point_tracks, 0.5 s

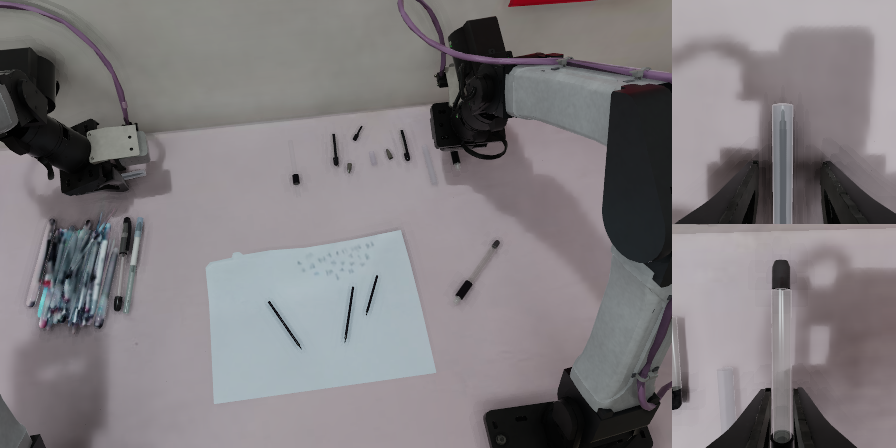R 188 -141 810, -4 7 100, 99 -11 5, 11. L -347 -76 798, 28 26 92, 26 91 -34, 32. Camera 709, 2 -43 -90
0: (475.8, 115.6, 0.690)
1: (442.9, 138.2, 0.809)
2: (461.7, 136.2, 0.810)
10: (59.6, 145.9, 0.687)
11: (120.7, 191.0, 0.789)
12: (117.0, 162.6, 0.807)

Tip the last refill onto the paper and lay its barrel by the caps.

0: (471.3, 131.9, 0.711)
1: (435.3, 157.5, 0.828)
2: (461.6, 154.2, 0.831)
10: (65.1, 160.0, 0.701)
11: (122.1, 198.8, 0.805)
12: (120.9, 188.4, 0.813)
